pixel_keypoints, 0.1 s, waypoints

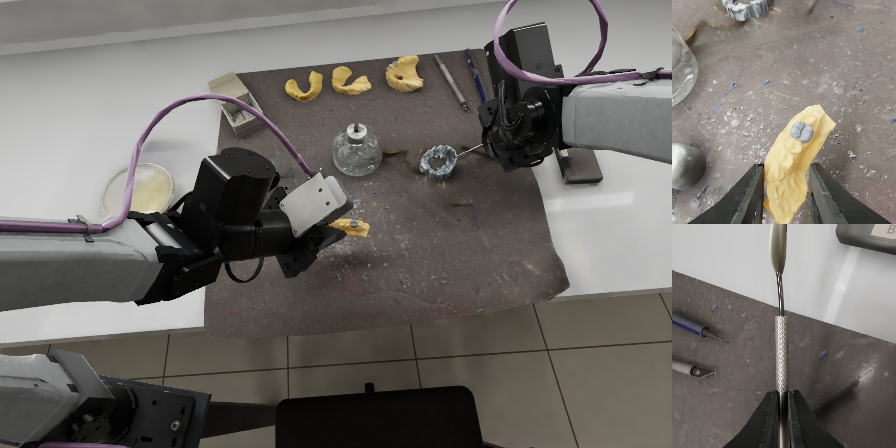R 268 -141 622, 26 -13 96, 40 92 2, 5. L -4 6 555, 72 -5 69, 44 80 -40, 23. Camera 566, -7 -42 -90

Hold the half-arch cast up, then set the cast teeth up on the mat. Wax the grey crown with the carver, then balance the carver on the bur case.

R679370521663374518668391517 L425517502500515509494498493
